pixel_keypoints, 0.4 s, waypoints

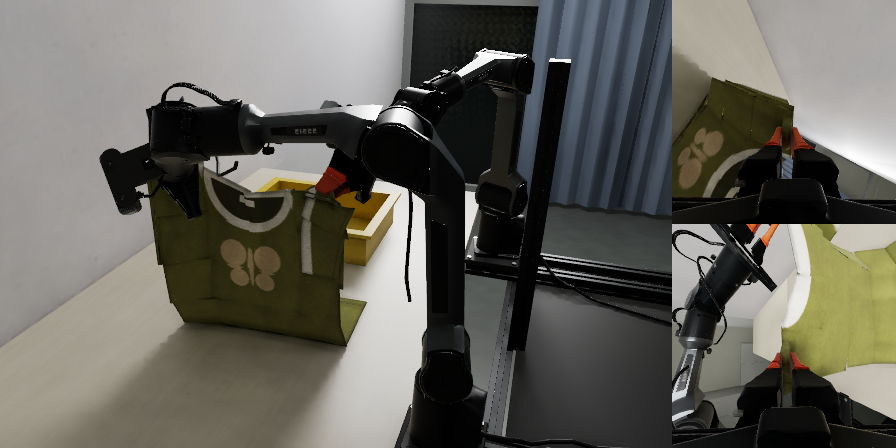R -14 -50 861, -67 63 -40, 13 63 77, 12. L -248 -75 894, -28 13 95, -36 -93 2, 12. Camera 596, 1 -92 -40

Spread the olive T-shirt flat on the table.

R520468442474563449477572442 L303482451306528450307547442
